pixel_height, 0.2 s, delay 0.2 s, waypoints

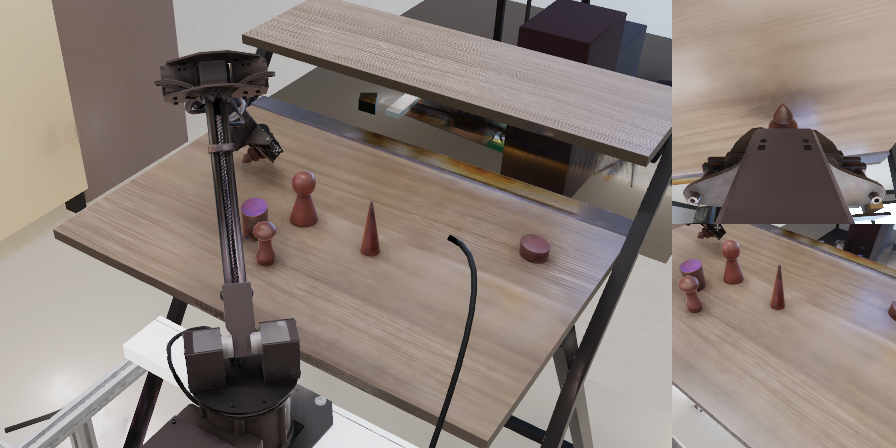R -101 642 1078, 37 84 39, -68 -4 73, 33. Camera 680, 0 59 81, 100 0 0

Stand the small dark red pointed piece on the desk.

R299139070506518526467
